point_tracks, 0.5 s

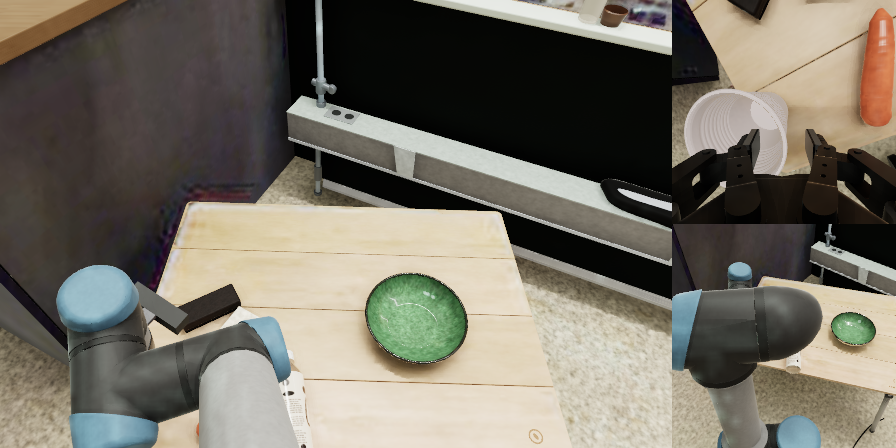R -313 245 703, -19 58 79, 85 50 -16, 42. Camera 822, 2 -66 -75
0: (125.5, 351.2, 0.608)
1: (124.1, 367.2, 0.707)
2: (154.5, 388.6, 0.698)

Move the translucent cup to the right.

0: (128.0, 353.5, 0.614)
1: (136.4, 376.0, 0.710)
2: (146.3, 382.8, 0.707)
